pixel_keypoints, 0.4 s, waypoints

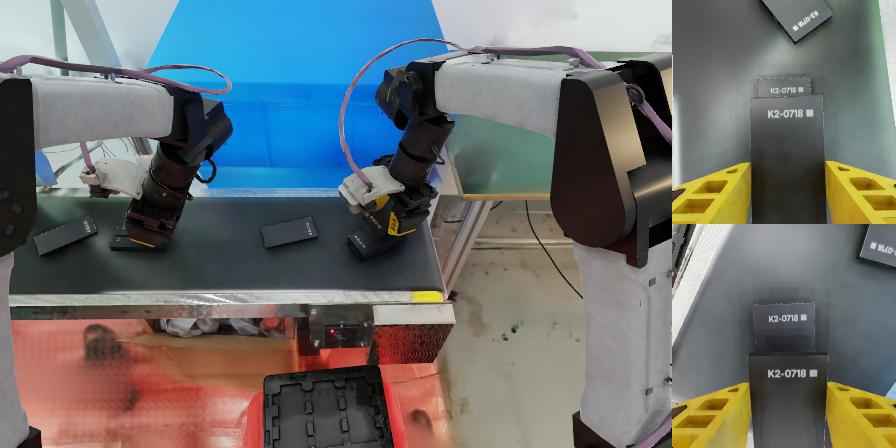R 80 -10 671, -26 69 67, -53 -68 50, 43. L -296 -3 664, -54 50 68, 3 -80 60, 43. Camera 577, 3 -62 -78

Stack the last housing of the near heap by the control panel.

R564413496548519501529486493 L325435512312481505302521514
